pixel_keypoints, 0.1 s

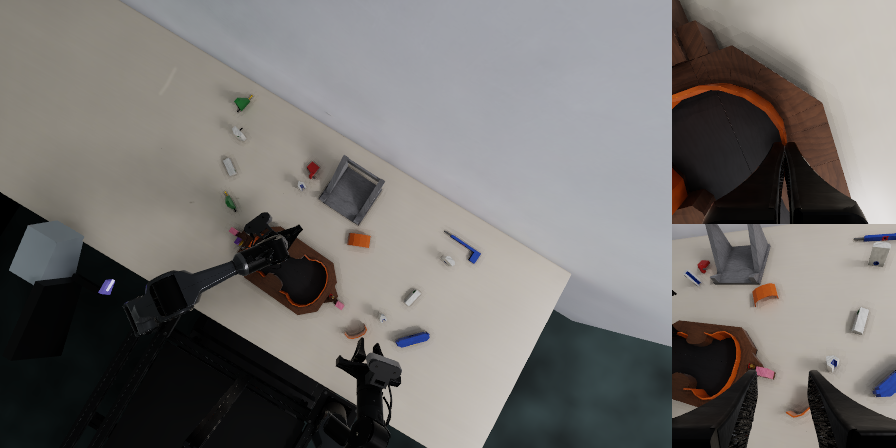R 81 303 1051, 5 -60 80, 89 38 23, 37. L -171 52 1260, -10 -6 99, 80 -59 4, 3. Camera 1314, -1 -8 -100

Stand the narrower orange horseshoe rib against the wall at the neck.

R533748500522676499543689501 L441532506445525506442528506
